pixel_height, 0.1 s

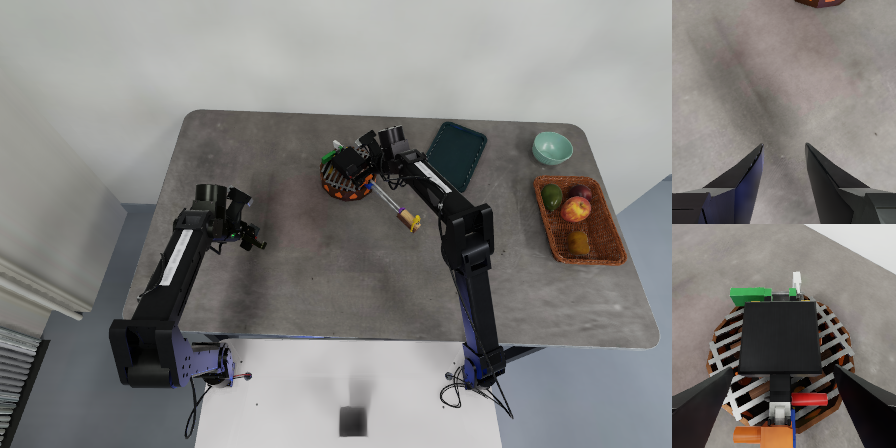R 88 877 690, -46 74 50, 75 2 67, 87. L -202 832 445, 26 87 43, 86 -1 -52, 32. Camera 979, 2 87 49, 100 -2 0

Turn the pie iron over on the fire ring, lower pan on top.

R359167093500499501501 L249231146500500500501
